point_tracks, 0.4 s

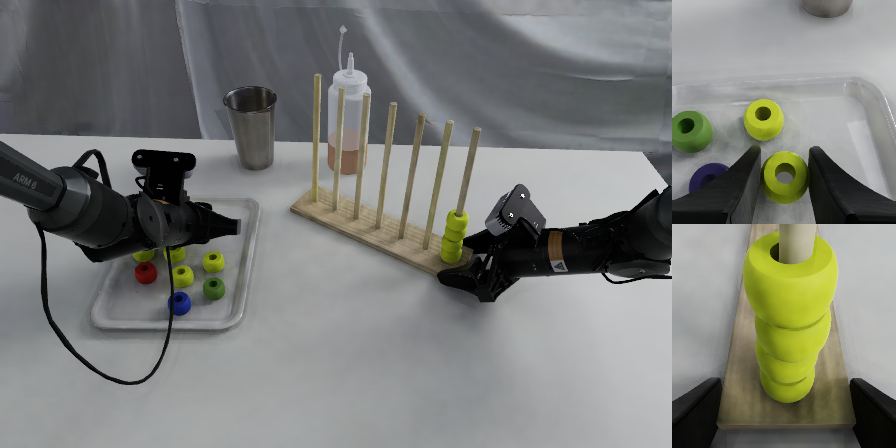R 174 51 698, -70 13 70, 54 -54 65, 71. L -204 -6 716, 5 -4 100, 100 9 -5, 28. Camera 513, 2 -74 -67
0: (543.9, 252.7, 0.614)
1: (446.3, 280.1, 0.668)
2: (470.8, 242.2, 0.727)
10: (161.9, 222.7, 0.596)
11: (211.6, 221.0, 0.715)
12: (179.4, 218.1, 0.717)

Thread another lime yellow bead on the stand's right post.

0: (544.0, 252.7, 0.614)
1: (447.6, 278.2, 0.671)
2: (469.9, 243.8, 0.724)
10: (177.0, 206.5, 0.571)
11: (232.8, 207.3, 0.685)
12: (211.7, 203.0, 0.691)
